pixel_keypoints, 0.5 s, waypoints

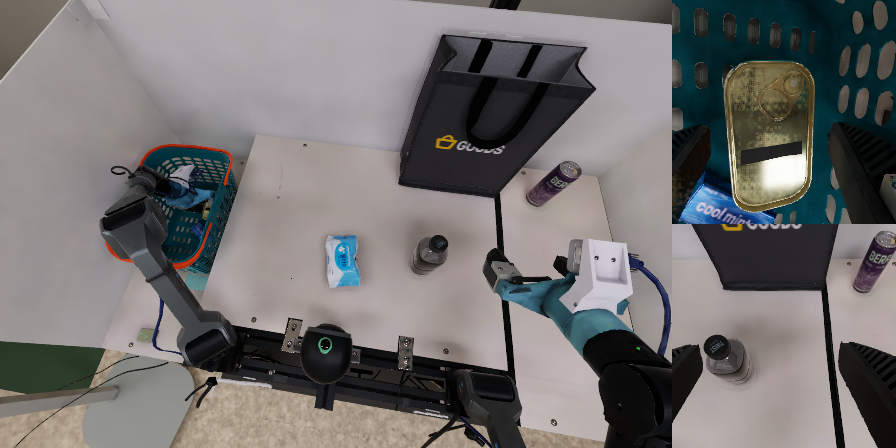R 319 61 504, 8 -42 90, 99 11 -3, 94. L -412 -55 1007, 34 24 91, 94 -10 -33, 79. Camera 947, 0 -42 -91

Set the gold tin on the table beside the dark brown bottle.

R737628500 L352462519390477520369481515
